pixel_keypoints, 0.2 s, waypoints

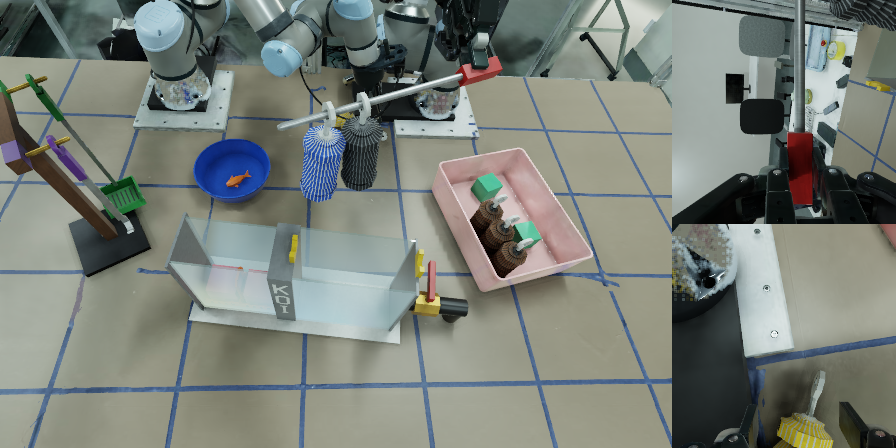R 116 -304 1005, 28 52 81, -11 85 -51, 65. L 180 -207 481, 10 98 -17, -18 18 97, 20. Camera 796, 7 -50 -87

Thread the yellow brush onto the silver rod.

R531278500542317502540353497 L623147500633271481641257521
